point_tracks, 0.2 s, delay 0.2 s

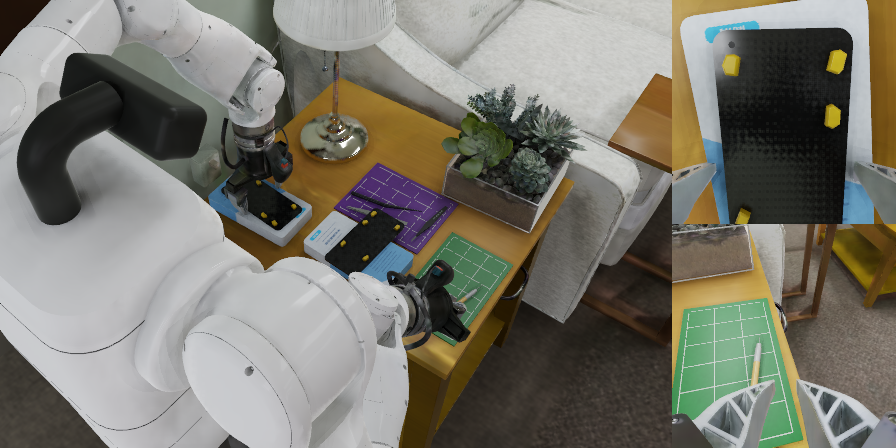R 192 136 1167, 58 3 81, 65 58 -48, 22. L -150 -56 1411, -1 64 77, -64 59 -49, 88. Camera 1089, 0 -64 -77
0: (417.4, 311.9, 1.069)
1: (443.7, 298.5, 1.177)
2: (462.2, 314.7, 1.157)
10: (255.5, 152.7, 1.318)
11: (241.0, 211.6, 1.384)
12: (279.0, 180.8, 1.437)

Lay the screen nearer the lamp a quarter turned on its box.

0: (417.3, 311.9, 1.069)
1: (443.2, 298.2, 1.177)
2: (462.5, 315.0, 1.156)
10: (256.2, 153.1, 1.318)
11: (244.4, 210.1, 1.387)
12: (277.6, 183.2, 1.433)
